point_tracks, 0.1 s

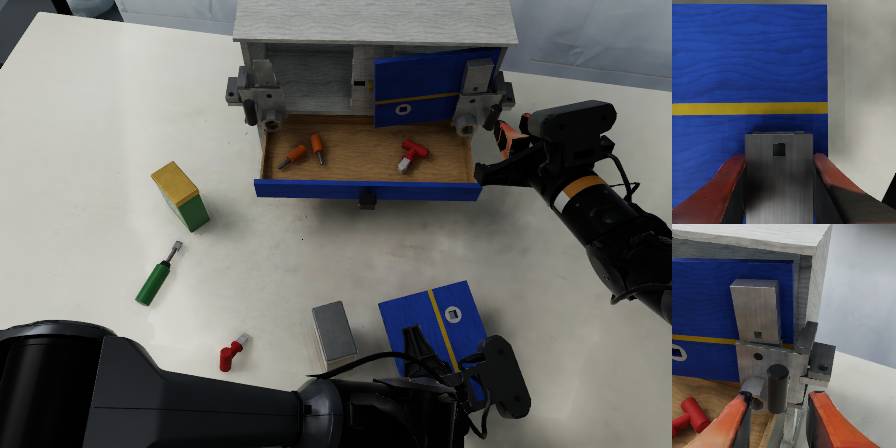R 223 -121 623, -25 -66 70, 97 -22 14, 32. L 127 211 611, 27 26 92, 25 91 -33, 32. Camera 704, 1 -47 -88
0: (569.7, 186.2, 0.539)
1: (495.1, 131.4, 0.620)
2: (533.1, 123.5, 0.627)
10: (429.9, 403.2, 0.500)
11: (446.7, 418.7, 0.602)
12: (433.1, 375.1, 0.620)

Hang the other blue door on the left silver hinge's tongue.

0: (569.8, 186.3, 0.539)
1: (494.9, 131.5, 0.620)
2: (533.4, 123.6, 0.627)
10: (431.5, 404.7, 0.492)
11: (448.3, 415.5, 0.595)
12: (437.9, 382.9, 0.608)
